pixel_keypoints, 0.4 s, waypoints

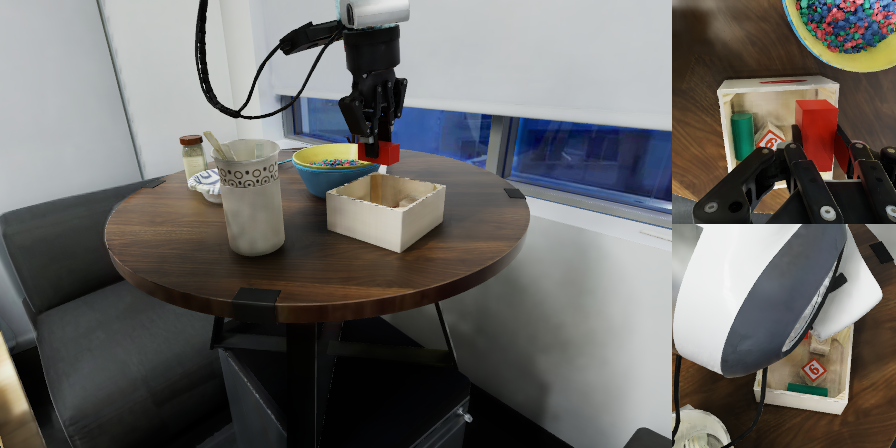R 65 -119 588, 12 85 51, 64 -46 61, 31. Camera 256, -3 -91 -41

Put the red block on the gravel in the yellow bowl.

R513234598516353603523347569
